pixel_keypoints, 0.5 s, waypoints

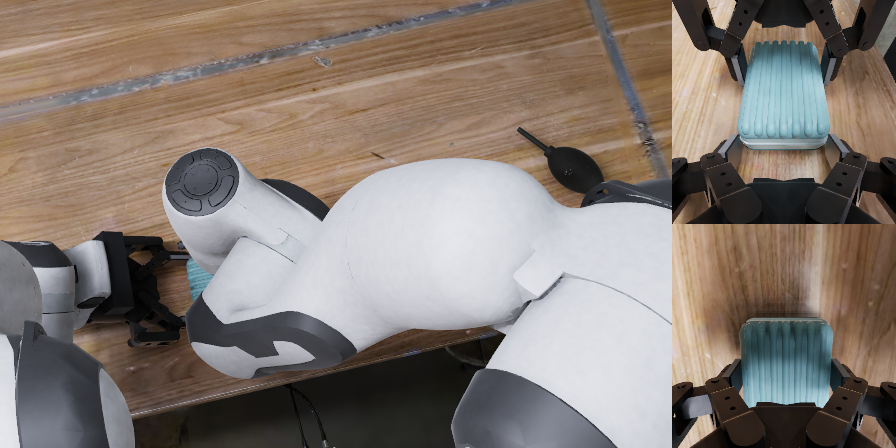R -119 65 1016, 1 32 95, 23 92 -31, 73. L -191 86 1025, 72 5 69, 23 92 -31, 73. Camera 1020, 0 -32 -95

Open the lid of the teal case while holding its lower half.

R405589477405550471414610500 L271601501358628506352571495
